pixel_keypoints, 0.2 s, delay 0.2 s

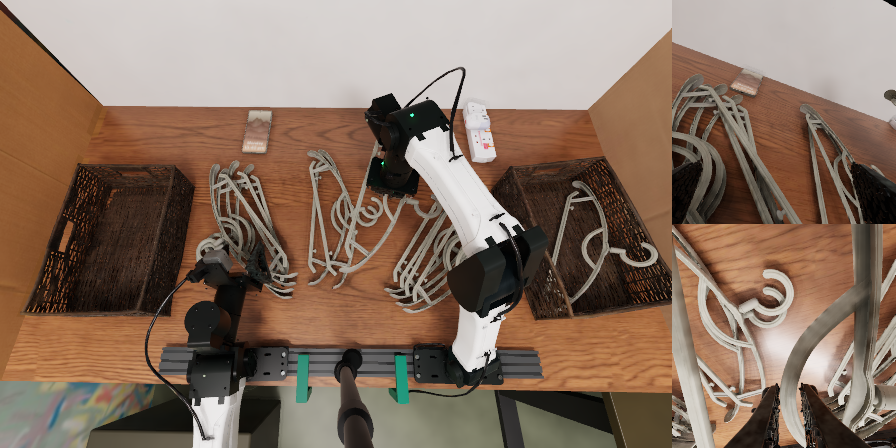R 116 -68 685, -2 35 94, 97 23 -7, 11. L -202 52 645, 8 -87 48, 93 -11 -35, 89. Camera 791, -1 -36 -93

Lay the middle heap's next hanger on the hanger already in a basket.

R591417480577459483585460480 L394618500428532500388538500
